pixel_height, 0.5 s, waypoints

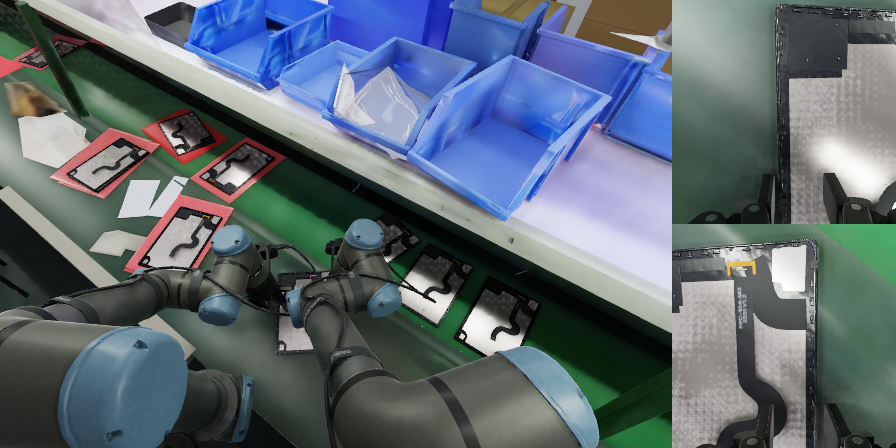R -14 948 480, -23 97 -1, 97 23 5, 36. L -151 949 470, 23 97 1, 97 -23 5, 35. Camera 975, 0 78 62, 100 0 0

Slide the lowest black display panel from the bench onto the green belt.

R330305022500500500499 L279308022500500500501
